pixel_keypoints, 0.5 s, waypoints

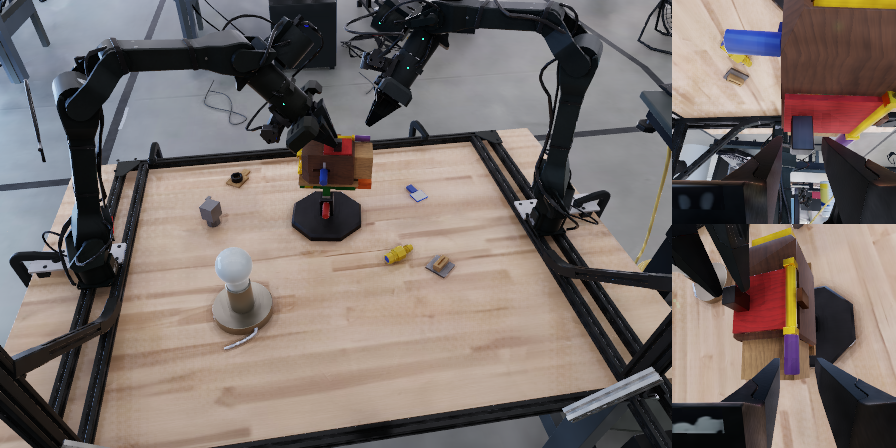R 71 -210 948, -55 78 29, 1 -34 94, 22. L -7 -166 905, 69 54 47, 2 -67 74, 24. Camera 726, 0 -73 -69

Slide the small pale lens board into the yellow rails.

R570269500536348497534344503 L441298487489352491487372485
